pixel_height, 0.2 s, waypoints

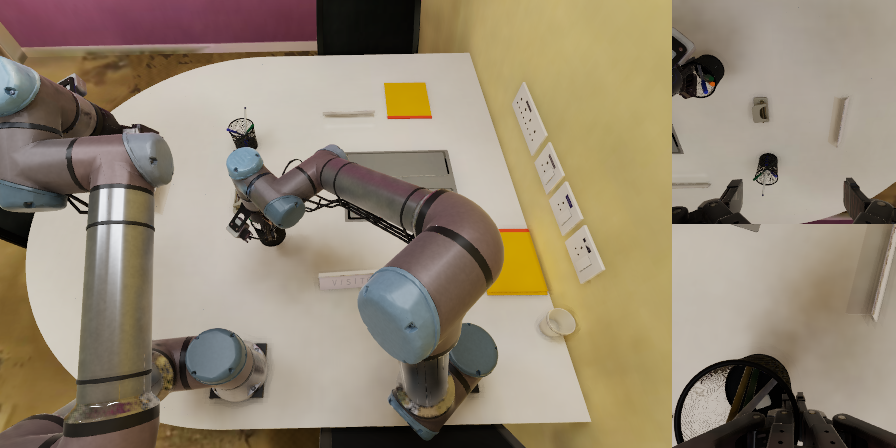R -196 898 498, 1 100 -1, 29 -1 -96, 6. L -430 567 531, 0 87 49, -100 0 1, 87. Camera 1043, -1 86 51, 100 1 0

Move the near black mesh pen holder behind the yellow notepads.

R307225148501527500495 L135145476
